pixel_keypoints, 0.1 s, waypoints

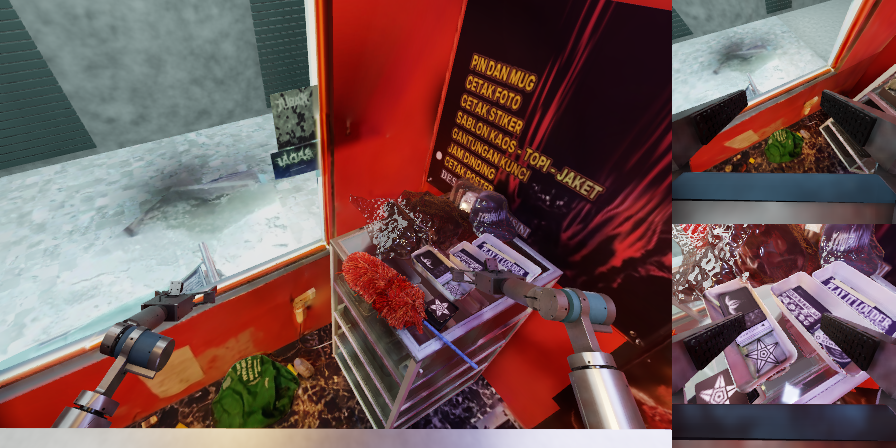R 385 133 932, -1 -3 100, 100 0 1, 92. L -398 187 929, -1 -5 100, 100 1 1, 92. Base. Camera 1038, -1 -71 -70

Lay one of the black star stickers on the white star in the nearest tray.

R651580500612568500650568500 L344615500383597500345597500 B515497512
